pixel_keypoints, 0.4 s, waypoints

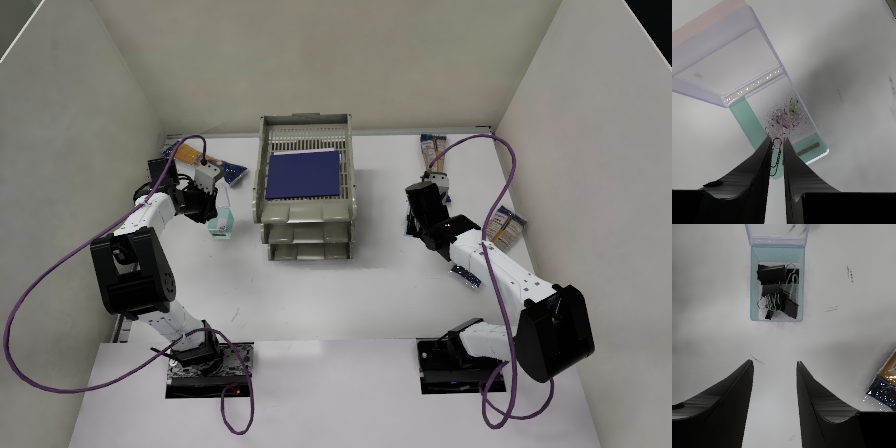R 219 -2 955, 12 -27 95, 99 12 -9, 29. L -342 -33 1030, 34 -9 94, 85 45 -27, 8. Camera 968, -1 -50 -86

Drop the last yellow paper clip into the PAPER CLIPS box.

R589520500575497500591500501 L347487500384488498373478502
